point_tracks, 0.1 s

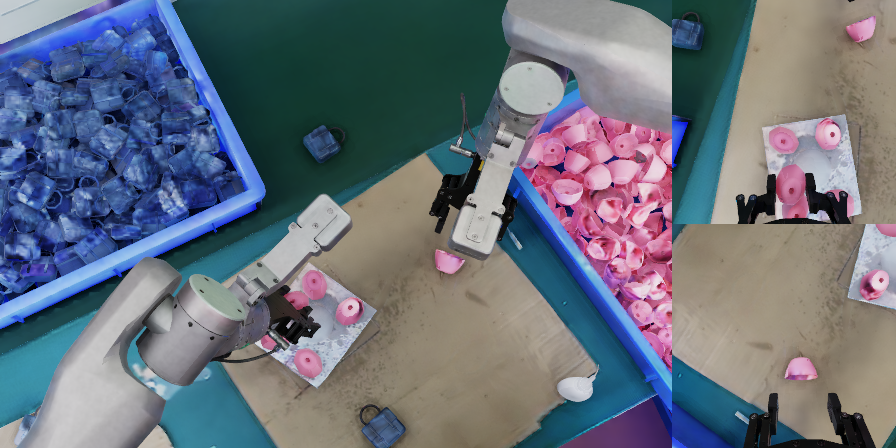R 152 4 990, -16 62 77, -93 -35 9, 47. L -52 93 973, 29 0 96, 73 65 -22, 28. Camera 1011, 0 -32 -95
0: (495.4, 158.7, 0.898)
1: (490.9, 237.7, 0.987)
2: (437.5, 217.9, 0.993)
10: (250.8, 315.0, 0.858)
11: (306.0, 317.8, 0.967)
12: (276.3, 290.0, 0.978)

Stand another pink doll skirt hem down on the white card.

0: (487.7, 173.3, 0.915)
1: (484.0, 249.5, 1.005)
2: (431.4, 230.0, 1.010)
10: (248.1, 323.7, 0.877)
11: (303.6, 318.4, 0.985)
12: (280.6, 296.8, 0.994)
